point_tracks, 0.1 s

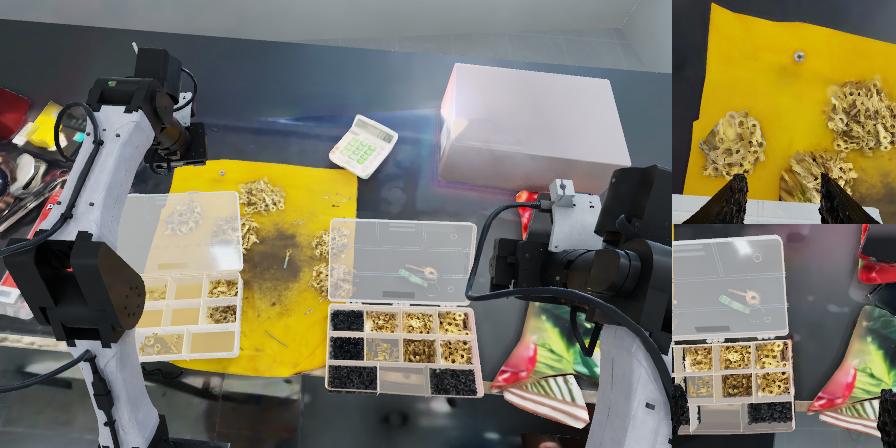R 253 60 532, 3 4 100, 99 12 -3, 94. L -274 -122 771, -5 15 99, 99 -10 7, 38. Camera 800, 2 -49 -87
0: (583.7, 278.5, 0.413)
1: (486.5, 265.1, 0.534)
2: (575.2, 275.6, 0.530)
10: (167.7, 136.3, 0.652)
11: (205.9, 157.9, 0.773)
12: (174.6, 160.7, 0.769)

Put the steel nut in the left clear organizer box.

10: (179.6, 136.0, 0.687)
11: (213.0, 157.7, 0.807)
12: (183.2, 160.9, 0.802)
